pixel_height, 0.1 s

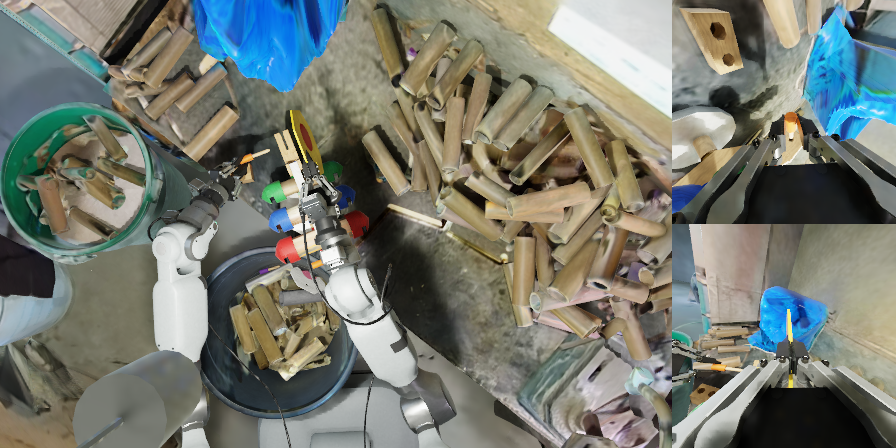R -62 953 223, -29 9 95, 92 -27 30, 4. L -226 1130 253, 37 56 74, -26 -70 66, 16. Camera 1321, 0 100 8, 100 0 0

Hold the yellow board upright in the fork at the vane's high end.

R287129367483498509496 L245159191500500500484
